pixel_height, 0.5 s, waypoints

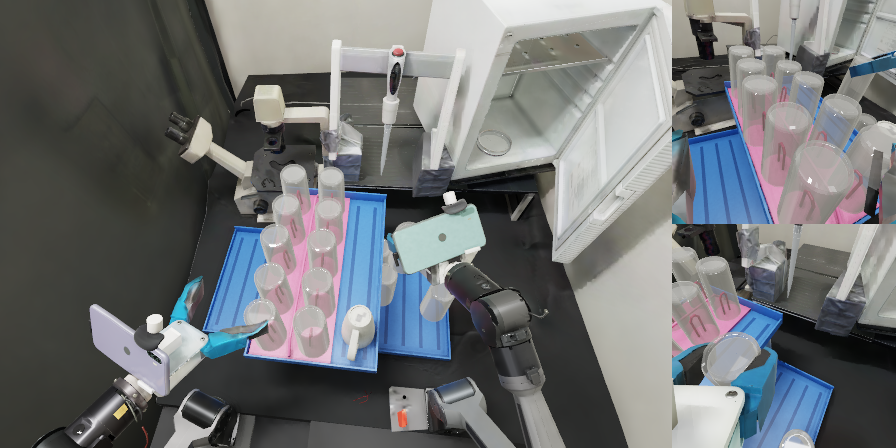R 142 671 419, -23 53 81, 95 -6 31, 56. L -193 641 263, 53 29 80, 84 -12 -52, 115. Camera 993, -1 83 56, 100 1 0

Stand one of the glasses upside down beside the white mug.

R365257347495460503459 L214237357494462513502
